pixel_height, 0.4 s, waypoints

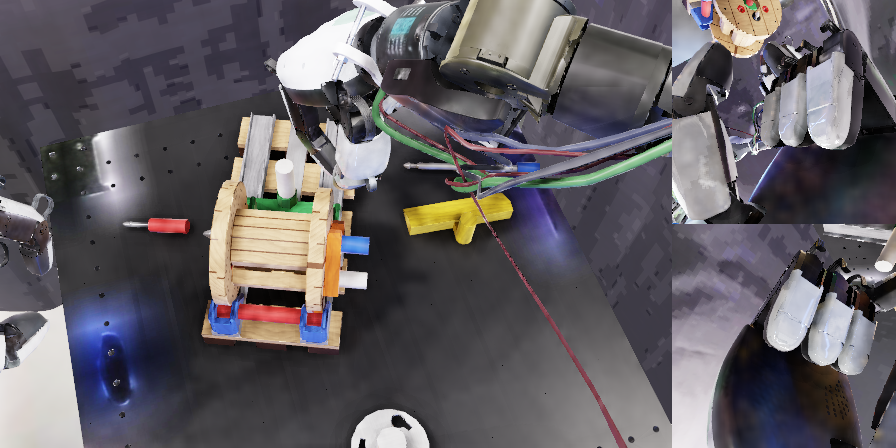R 1 559 358, -35 83 -42, 49 -22 -84, 0, tips 34 82 66, 33 57 71, 25 75 6, 39 75 -6, 52 74 -22. L -213 516 234, 62 76 19, 4 -27 96, 25, tips 23 -94 69, 22 -42 71, 23 -72 9, 39 -70 -3, 56 -67 -12. Camera 698, 0 87 49, 100 0 0

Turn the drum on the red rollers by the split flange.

R328174137513524477500l500500500 L035292182500500500506t500501500i500499500m500500500
